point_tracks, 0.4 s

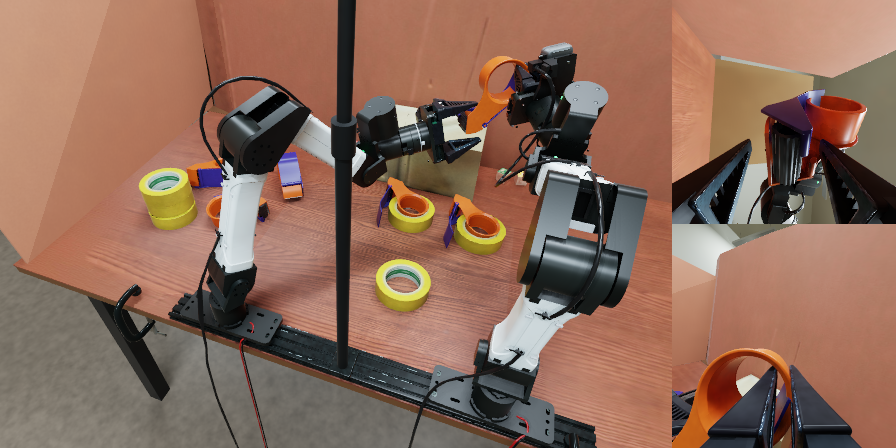R 340 -275 767, -16 -84 52, 98 -22 -6, 12. L 264 -196 818, 96 -24 -10, -26 -81 -53, 69. Camera 733, 0 -74 -67
0: (550.3, 120.2, 0.704)
1: (513.9, 75.3, 0.768)
2: (531.4, 71.2, 0.766)
10: (410.9, 139.6, 0.830)
11: (469.5, 101.3, 0.794)
12: (473.5, 144.2, 0.842)

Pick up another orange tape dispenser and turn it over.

0: (550.3, 120.2, 0.704)
1: (517.2, 74.5, 0.767)
2: (528.1, 72.0, 0.766)
10: (408.8, 137.7, 0.833)
11: (468.2, 101.1, 0.797)
12: (470.9, 144.4, 0.846)
